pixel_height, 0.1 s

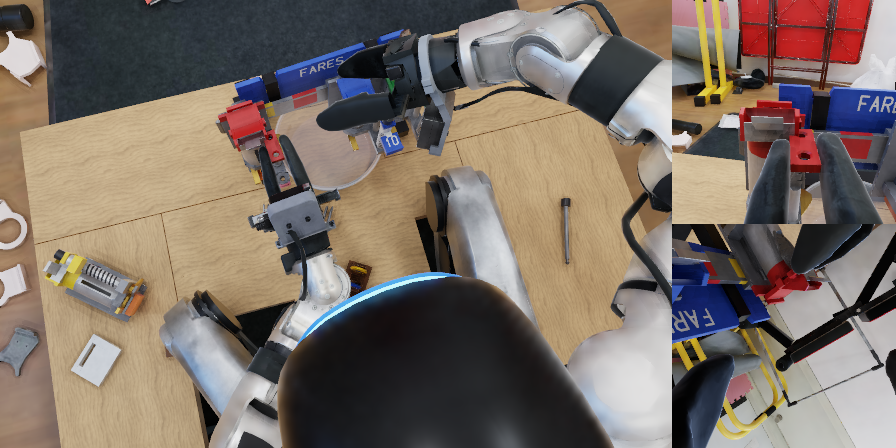R 2 495 257, -89 46 -2, -24 -50 -83, 85. L -72 575 219, -35 -10 93, 94 -3 35, 16. Camera 942, 0 97 22, 100 0 0

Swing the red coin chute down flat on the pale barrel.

R338091448500500500501 L276154361503500503484
